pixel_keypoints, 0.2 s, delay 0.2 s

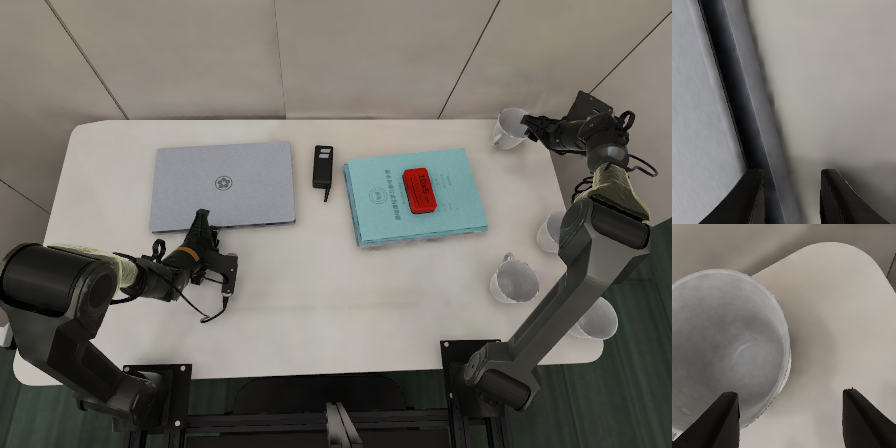R 473 -205 936, -3 -21 98, 90 42 12, 43. L -269 27 889, 12 -34 93, -20 91 36, 24. Camera 864, 5 -38 -92

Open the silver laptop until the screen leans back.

R733368500690358500714378500 L352557491378526490379497479
